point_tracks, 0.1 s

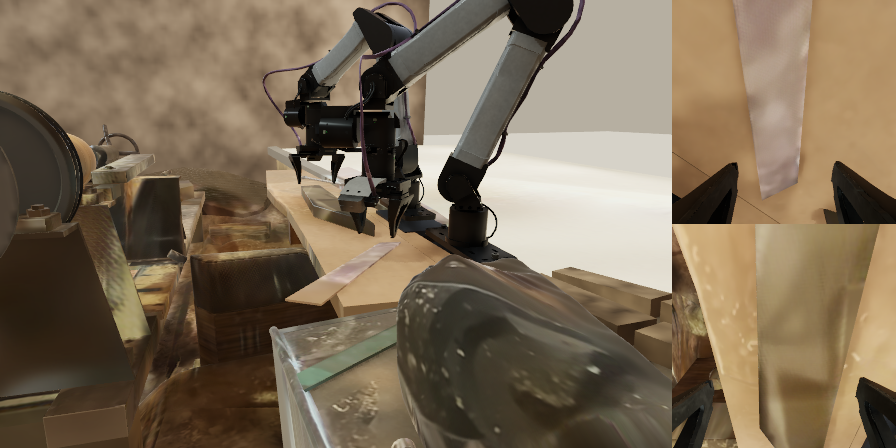R -52 -122 1159, 0 98 17, 97 -5 25, 90. L 73 7 765, 0 97 24, -88 -11 45, 57. Camera 263, -1 -97 -25
0: (316.4, 133.7, 1.138)
1: (296.8, 179.3, 1.146)
2: (336.4, 178.5, 1.173)
10: (378.5, 160.5, 0.737)
11: (357.1, 225.5, 0.783)
12: (397.2, 230.6, 0.748)

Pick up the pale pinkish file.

0: (317.8, 139.4, 1.144)
1: (299.3, 185.2, 1.152)
2: (338.9, 183.5, 1.175)
10: (380.4, 161.2, 0.737)
11: (361.0, 227.0, 0.782)
12: (401.0, 230.8, 0.747)
